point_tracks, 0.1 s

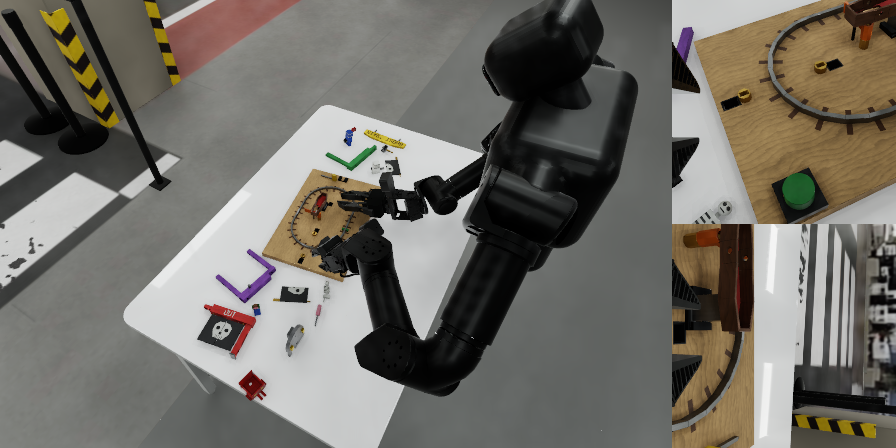R 16 -82 1389, -91 -11 41, 35 -72 59, 30. L -49 100 1166, -37 17 91, 55 83 6, 28. Camera 1082, 0 -63 -78
0: (374.2, 202.8, 1.341)
1: (338.2, 204.9, 1.375)
2: (343.3, 194.7, 1.404)
10: (334.2, 254.8, 1.057)
11: (323.5, 266.2, 1.168)
12: (314.2, 252.1, 1.165)

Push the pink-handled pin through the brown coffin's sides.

0: (374.2, 202.8, 1.341)
1: (338.2, 205.0, 1.374)
2: (343.3, 194.7, 1.404)
10: (330.2, 258.4, 1.042)
11: (323.3, 271.6, 1.153)
12: (311.8, 259.1, 1.152)
